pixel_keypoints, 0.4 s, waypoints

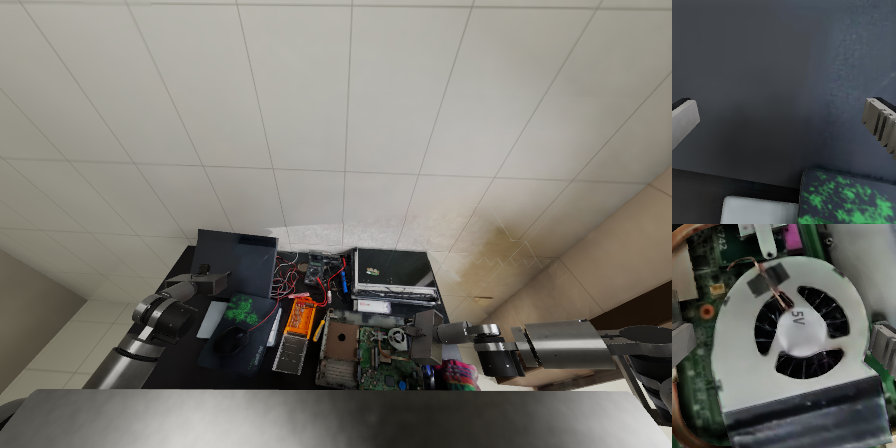R 226 401 745, -51 47 72, 37 -64 67, 78. L -431 182 777, -2 -4 100, 100 0 2, 78. Base. Camera 841, 1 -72 -70

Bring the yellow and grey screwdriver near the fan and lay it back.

R593666500 L361591500396575500369575500 B500500501
